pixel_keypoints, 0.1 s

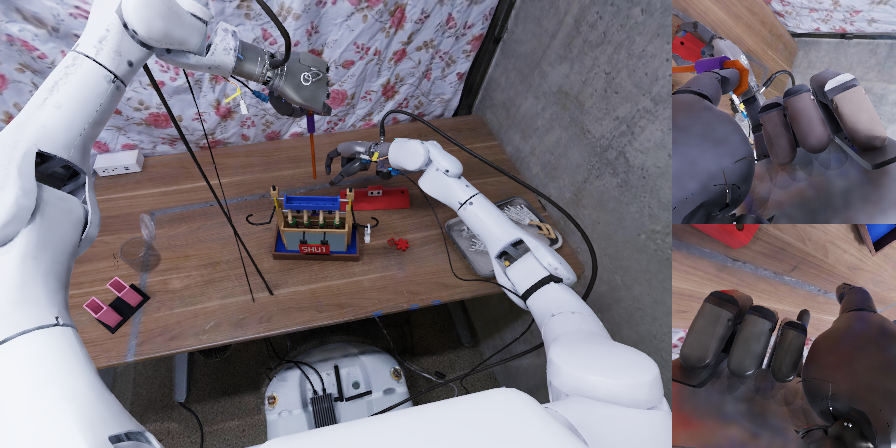R -12 -134 960, -52 63 58, 15 74 -66, 36, tips -47 -133 237, -47 -180 242, -20 -140 138, -1 -141 133, 16 -150 128. L -55 -233 709, -4 -17 99, 97 -23 0, 0, tips -73 159 205, -77 170 213, -43 153 124, -25 150 119, -9 162 112. Camera 878, 0 -57 -83

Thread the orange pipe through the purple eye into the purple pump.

R519383500494423497497439503t500500500i500500500m500500500r500500500 L472334523479346519470349519i500500500
